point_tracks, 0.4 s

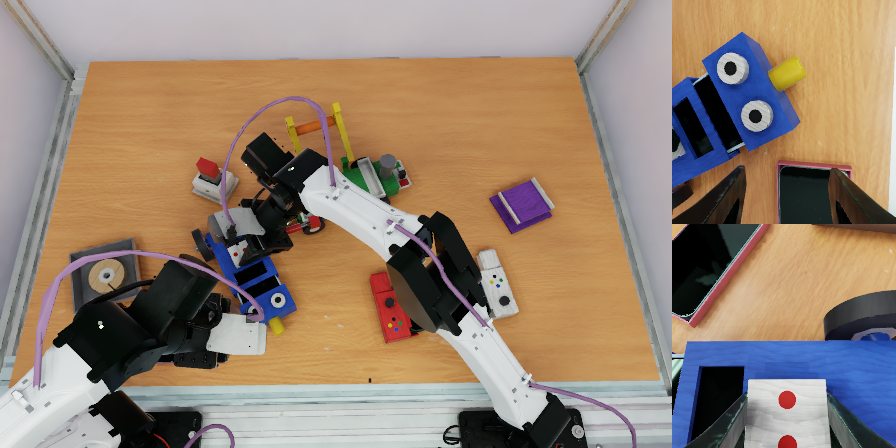R -169 51 855, -62 61 49, -47 -79 38, 36. L -164 161 747, 34 17 92, -3 99 -17, 43. Camera 863, 1 -40 -92
0: (279.0, 210.7, 0.796)
1: (247.1, 265.9, 0.845)
2: (234.6, 240.2, 0.866)
10: (180.6, 330.6, 0.637)
11: (228.9, 348.8, 0.742)
12: (231.5, 307.2, 0.753)

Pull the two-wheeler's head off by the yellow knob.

0: (277.1, 211.4, 0.800)
1: (242.9, 261.4, 0.853)
2: (233.7, 242.5, 0.867)
10: (214.8, 334.9, 0.639)
11: (241.9, 354.1, 0.749)
12: (253.9, 314.7, 0.759)
